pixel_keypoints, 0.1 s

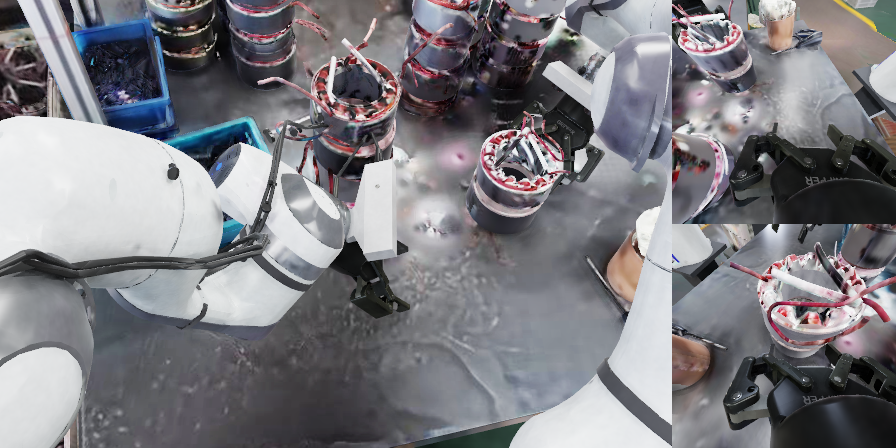R 321 -80 1048, -53 75 38, -64 -66 40, 88. L 100 81 906, 67 41 62, -3 85 -52, 88. Camera 884, 4 -52 -85

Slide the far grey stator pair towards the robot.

R737347504710462507665404503 L515535500569636499567532501
